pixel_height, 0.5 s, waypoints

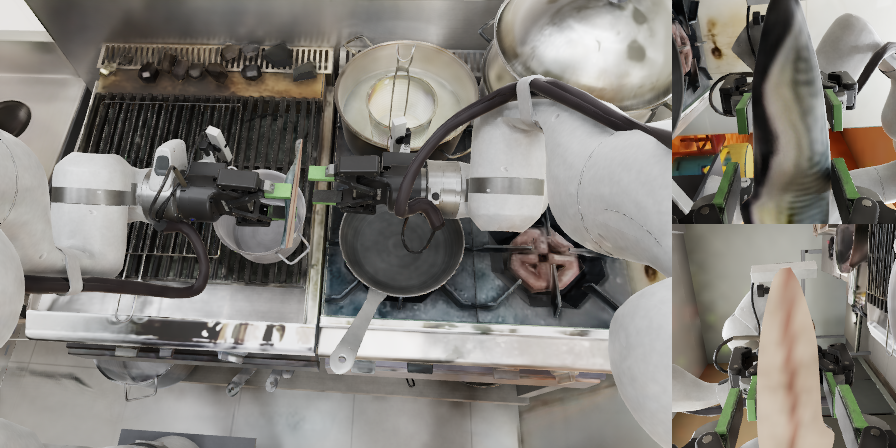R -55 642 373, -100 0 6, 0 100 0, 63. L -94 646 346, 100 1 -7, 1 -100 0, 63. Camera 928, -3 90 43, 100 3 0

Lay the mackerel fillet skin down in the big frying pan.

R308187284500501500499 L289202283499498500501
